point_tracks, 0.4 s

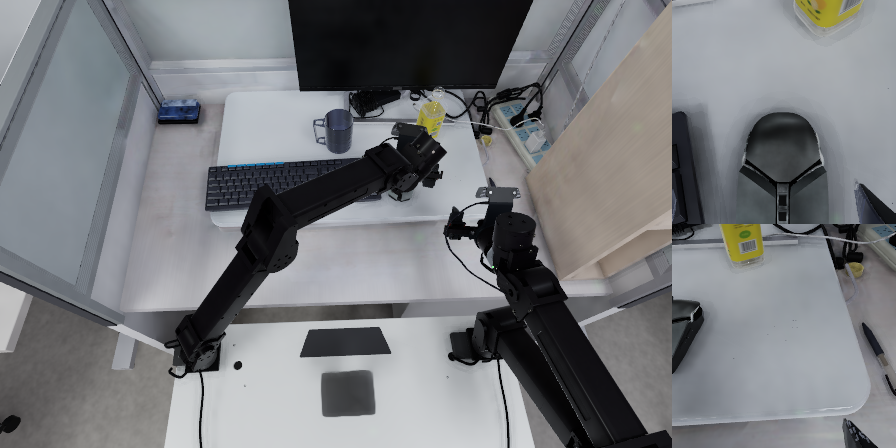R 299 -27 820, -5 -54 84, 100 4 8, 83. L 159 -133 906, 14 -25 96, 98 17 -9, 87. Camera 816, 0 -47 -88
0: (496.3, 243.7, 0.718)
1: (450.9, 210.6, 0.815)
2: (496.8, 212.5, 0.824)
10: (404.1, 174.7, 0.791)
11: (424.6, 172.2, 0.901)
12: (380.2, 165.1, 0.911)

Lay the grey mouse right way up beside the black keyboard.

0: (493.3, 230.8, 0.713)
1: (448.0, 206.9, 0.821)
2: (494.0, 210.1, 0.827)
10: (381.8, 173.1, 0.764)
11: (406.2, 170.2, 0.873)
12: (360.8, 161.6, 0.884)
